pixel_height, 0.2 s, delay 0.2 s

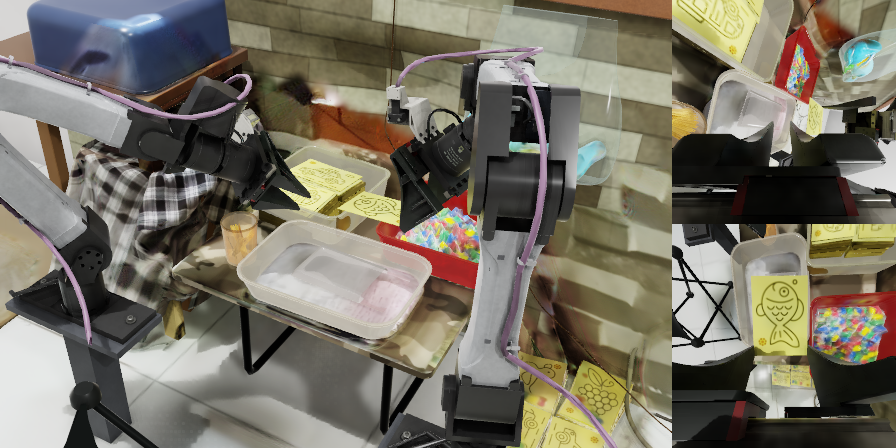R 125 560 881, -62 74 25, 51 14 85, 82. L -53 579 952, 74 52 43, 60 -80 -6, 26. Camera 721, 1 55 83, 100 -1 0

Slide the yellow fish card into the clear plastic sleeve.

R435236146497489466459 L299212115509483526501
